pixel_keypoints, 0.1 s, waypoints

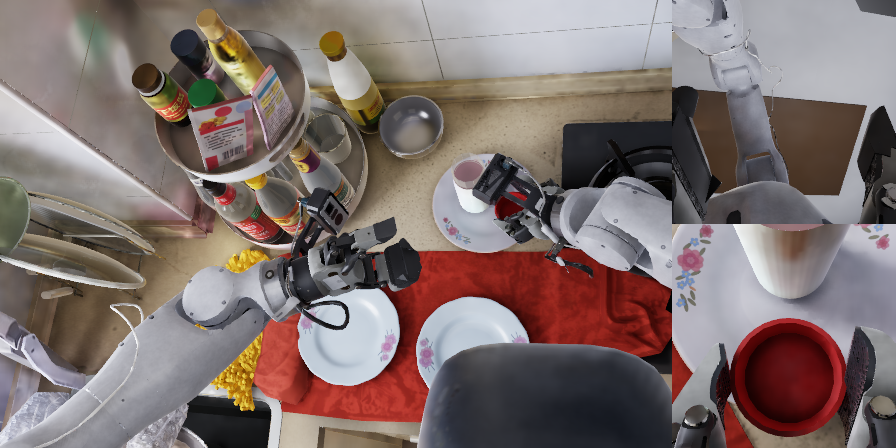R 274 -26 1109, -36 -10 93, 56 -82 13, 60. L 81 24 849, 91 -34 -25, -40 -48 -78, 76. Camera 1131, -28 -33 -90

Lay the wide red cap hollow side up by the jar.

R714486520660491521673462516 L479576500555502502579554498
